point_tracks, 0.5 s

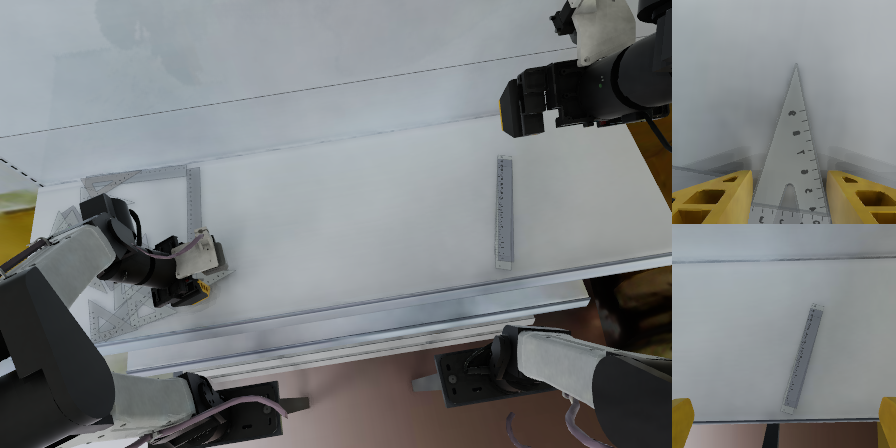R 260 -137 477, 0 -9 100, 99 -15 -1, 94. L -243 96 732, 39 24 89, 33 86 -38, 37. Camera 711, -6 -38 -92
0: (633.5, 79.7, 0.357)
1: (510.1, 114.7, 0.477)
2: (606.9, 99.5, 0.476)
10: (147.5, 267.7, 0.626)
11: (204.2, 292.3, 0.721)
12: (197.8, 263.5, 0.743)

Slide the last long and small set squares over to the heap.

0: (633.5, 79.5, 0.357)
1: (510.1, 114.4, 0.477)
2: (606.9, 99.3, 0.476)
10: (148.0, 269.0, 0.620)
11: (199.8, 298.1, 0.716)
12: (194.3, 268.9, 0.739)
